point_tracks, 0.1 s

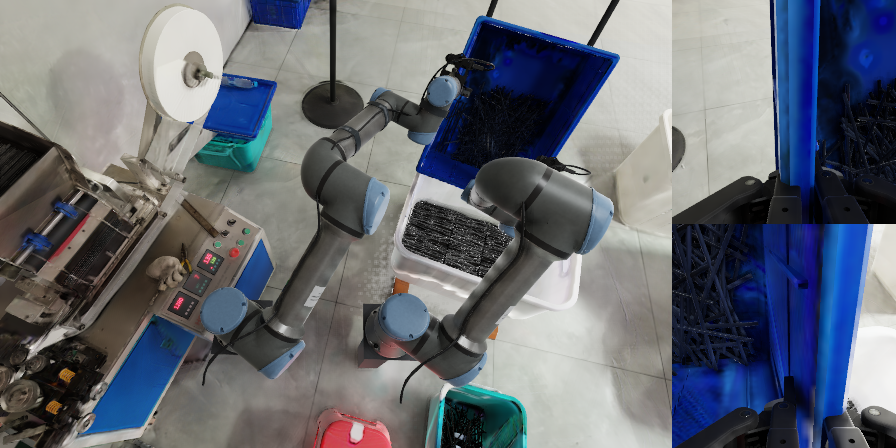R 708 -155 1253, 41 -22 88, 85 45 -28, 12. L 406 -474 1194, 40 -39 83, 88 42 -23, 6. Camera 1778, 2 -46 -89
0: (535.9, 185.0, 1.147)
1: (528.2, 179.0, 1.258)
2: (537.3, 182.8, 1.249)
10: (449.9, 87.9, 1.095)
11: (458.1, 87.0, 1.191)
12: (450.8, 84.5, 1.197)

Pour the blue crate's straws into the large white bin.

0: (539.9, 185.5, 1.153)
1: (534.1, 179.2, 1.260)
2: (539.8, 181.6, 1.254)
10: (453.3, 89.4, 1.097)
11: (460.9, 86.8, 1.192)
12: (455.3, 84.9, 1.196)
